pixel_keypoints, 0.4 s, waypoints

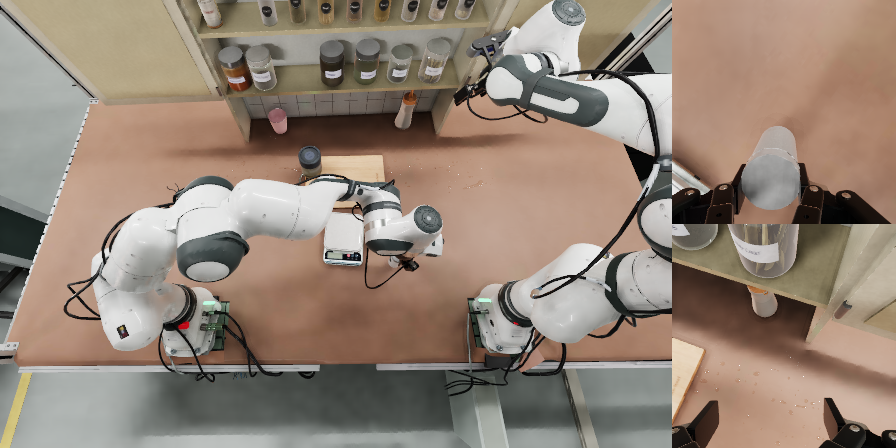R 418 -395 908, -11 5 99, 93 -35 12, 84. L 204 115 972, 0 36 93, 58 76 -29, 44. Camera 1048, -1 -36 -93

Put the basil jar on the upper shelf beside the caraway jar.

R656284500616323499646306501 L565539527563560528555546521
